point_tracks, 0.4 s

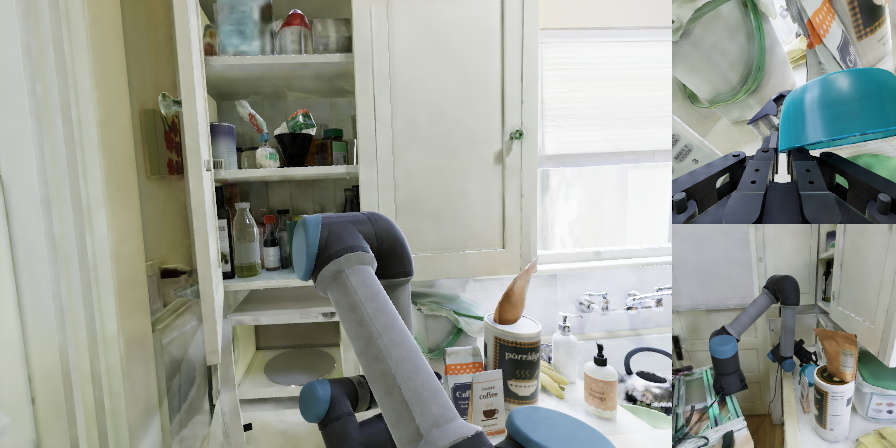R 166 421 839, 74 22 64, 44 56 -70, 7. Camera 575, -4 -100 -8
0: (368.9, 391.8, 0.763)
1: (397.1, 382.1, 0.849)
2: (403.1, 391.6, 0.830)

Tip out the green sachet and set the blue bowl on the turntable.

0: (362.2, 367.5, 0.732)
1: (391.7, 363.1, 0.817)
2: (392.8, 371.8, 0.808)
